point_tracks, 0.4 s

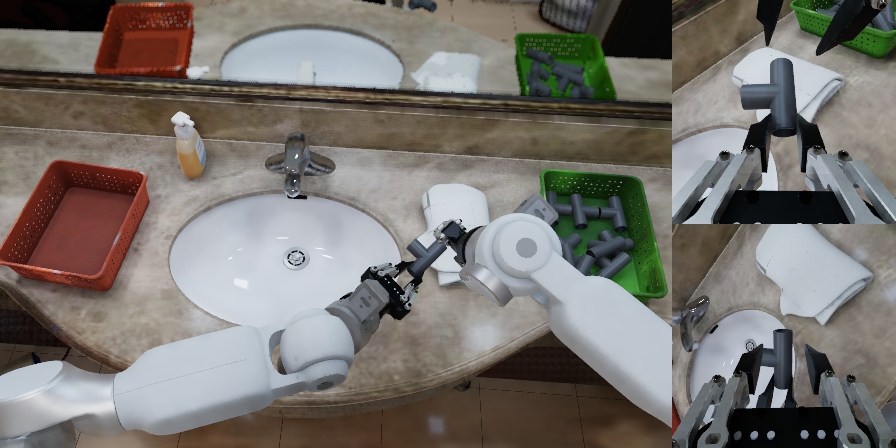R 186 38 954, -8 1 100, 66 75 5, 46. L 135 77 977, 57 -30 77, 67 71 -21, 23. Camera 1001, 0 -56 -83
0: (471.1, 249.5, 0.834)
1: (435.2, 232.1, 0.952)
2: (461.1, 261.8, 0.955)
10: (379.8, 297.6, 0.885)
11: (424.6, 279.0, 0.973)
12: (406.8, 260.4, 0.982)

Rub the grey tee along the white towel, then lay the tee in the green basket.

0: (462.7, 249.5, 0.873)
1: (430.0, 234.3, 0.992)
2: (453.2, 260.8, 0.994)
10: (383.7, 295.7, 0.881)
11: (423.6, 271.7, 0.971)
12: (415.4, 263.0, 0.975)
